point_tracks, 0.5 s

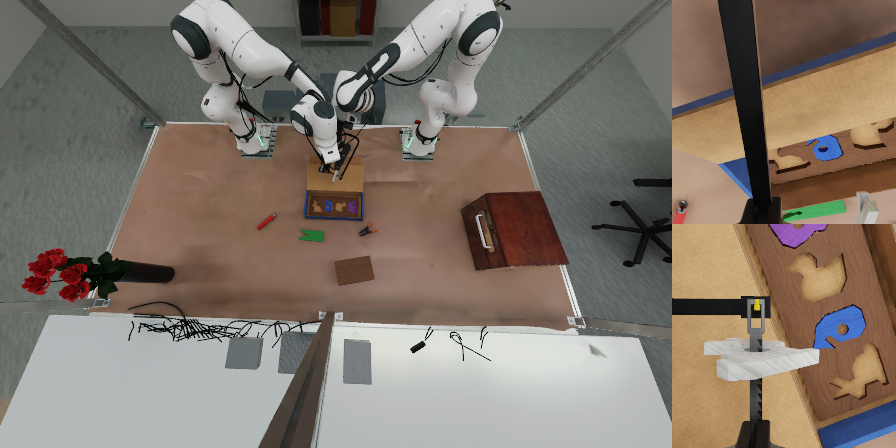R -43 -266 976, -1 32 95, -42 86 -29, 6. L -34 -352 1010, -23 76 61, 91 38 -14, 9. Camera 1063, -1 -31 -95
0: (326.5, 154.6, 0.862)
1: (328.5, 168.3, 0.980)
2: (326.3, 172.4, 0.972)
10: (334.6, 131.0, 0.937)
11: (332.0, 156.4, 1.008)
12: (326.9, 154.5, 1.012)

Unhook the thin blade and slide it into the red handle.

0: (324.3, 153.9, 0.863)
1: (326.2, 168.3, 0.980)
2: (324.5, 171.4, 0.974)
10: (334.8, 131.0, 0.936)
11: (331.5, 156.2, 1.007)
12: (328.0, 155.0, 1.010)
